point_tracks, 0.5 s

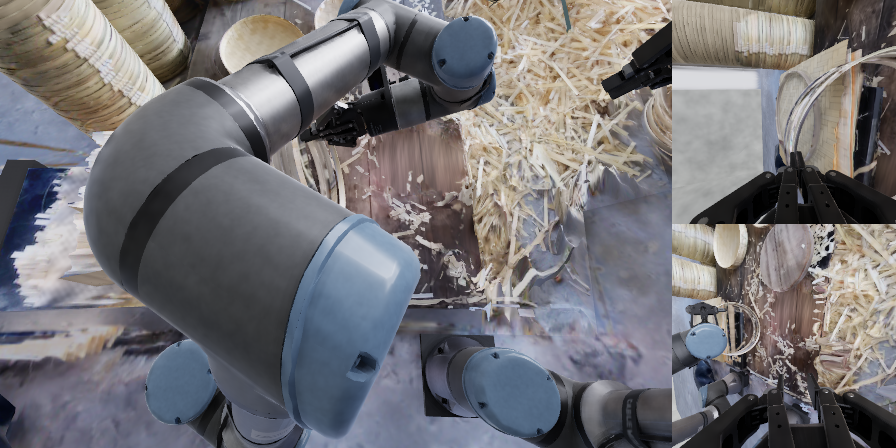R 453 -223 503, -59 33 74, 80 13 58, 31. L -55 -169 591, -94 21 28, 33 29 90, 4. Camera 821, -2 -34 -94
0: (727.8, 27.0, 0.414)
1: (610.7, 80.1, 0.488)
2: (619.7, 92.4, 0.518)
10: (367.9, 116.3, 0.558)
11: (309.6, 138.8, 0.602)
12: (304.4, 131.9, 0.581)

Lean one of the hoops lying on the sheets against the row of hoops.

0: (727.7, 27.0, 0.414)
1: (610.6, 80.1, 0.488)
2: (619.7, 92.4, 0.518)
10: (366.8, 116.3, 0.558)
11: (310.5, 141.3, 0.610)
12: (301.2, 129.2, 0.572)
